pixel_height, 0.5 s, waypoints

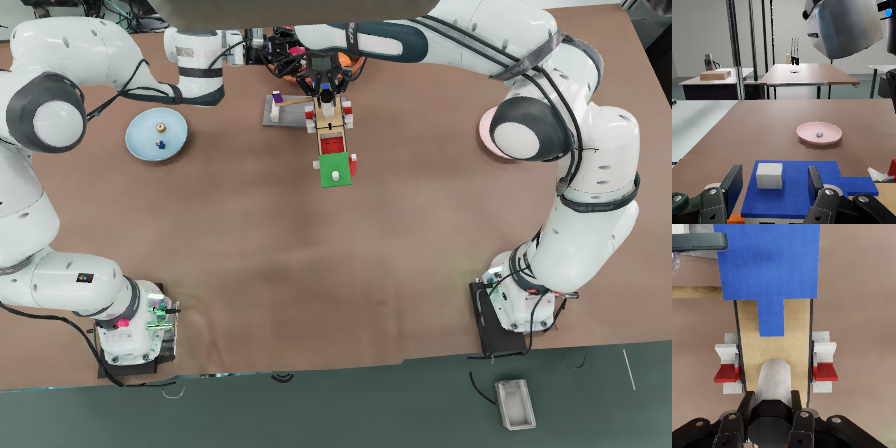R -26 833 630, 7 97 -24, 99 -4 10, 31. L -70 825 778, 96 23 14, 14 0 -99, 55. Camera 1121, 0 94 34, 100 1 0

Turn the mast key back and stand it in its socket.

R331103289499498498469 L281066296498502517499
